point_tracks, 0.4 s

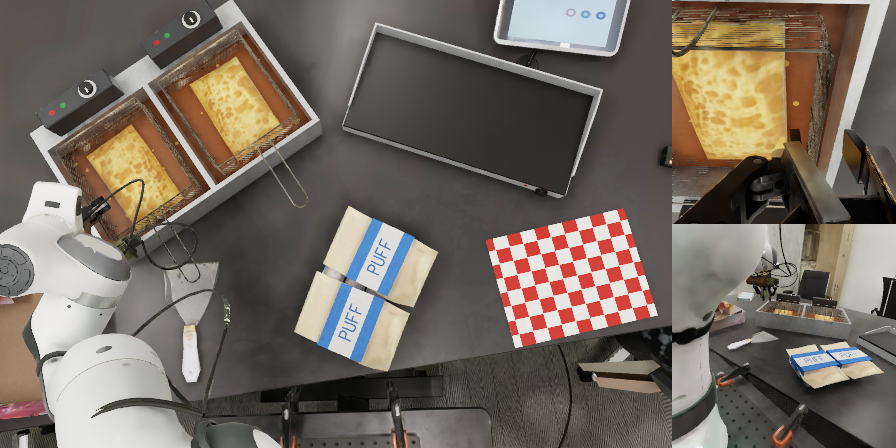R -476 -20 958, -17 -23 96, -82 57 -1, 36. Camera 1072, -5 -13 -99
0: (67.6, 228.9, 0.843)
1: (101.1, 205.4, 0.958)
2: (77.1, 222.0, 0.958)

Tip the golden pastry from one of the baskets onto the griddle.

0: (71.3, 227.4, 0.862)
1: (103.7, 204.5, 0.977)
2: (80.2, 220.7, 0.976)
